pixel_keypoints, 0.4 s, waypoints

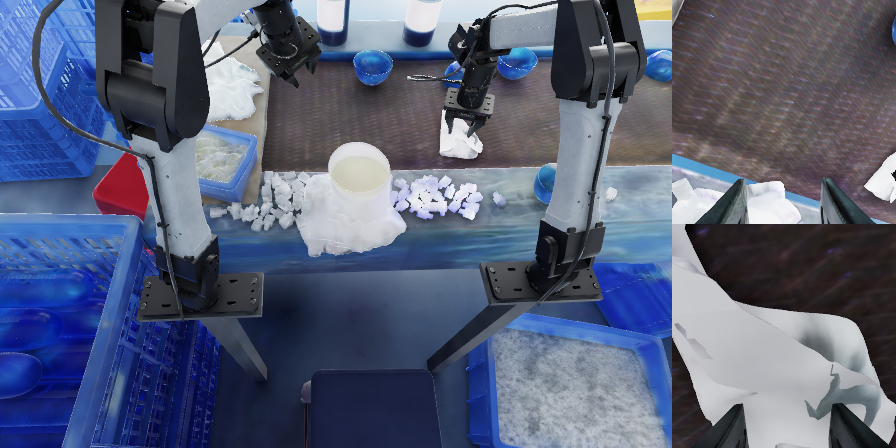R 295 -223 930, 2 54 84, 96 24 -18, 41. L -68 -288 756, 18 24 95, 76 -65 2, 37. Camera 705, 4 -51 -86

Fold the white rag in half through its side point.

R605293501579347505605364499 L467231549493280540477307539
